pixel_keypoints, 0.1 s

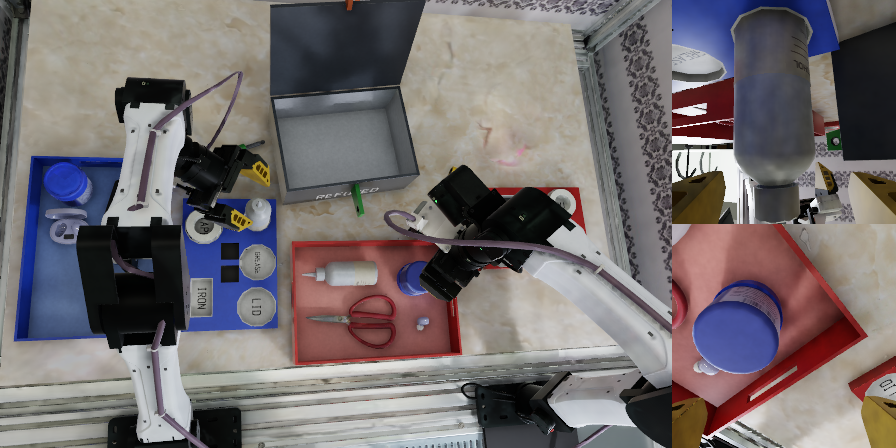R 186 62 800, -12 26 96, 62 -73 28, 78. L -129 -36 773, 61 41 68, 37 -90 22, 60. Camera 860, 19 -21 -96

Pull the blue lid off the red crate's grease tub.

R631542488586602488620531490 L359414495430438495408509489
